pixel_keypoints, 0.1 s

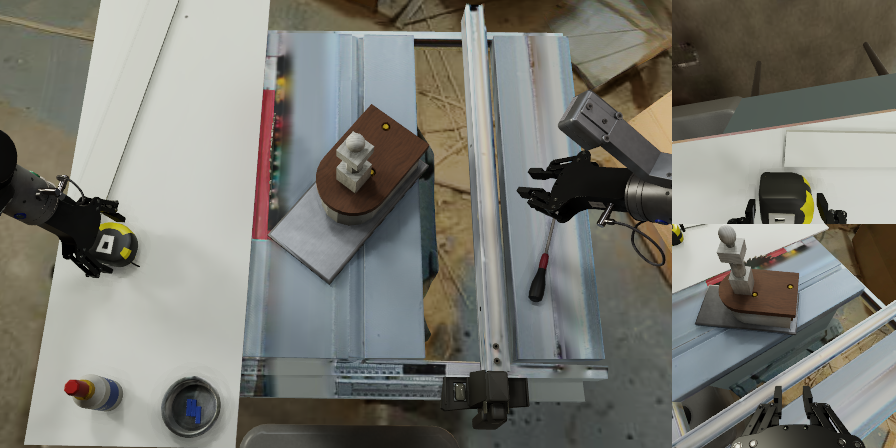R 248 -51 815, -55 -11 83, 56 -78 27, 22. L -322 26 922, 31 36 88, 16 -93 32, 70. Camera 909, 0 -33 -95

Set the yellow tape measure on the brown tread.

R783449500688461499705419501 L219482505286483505268576504
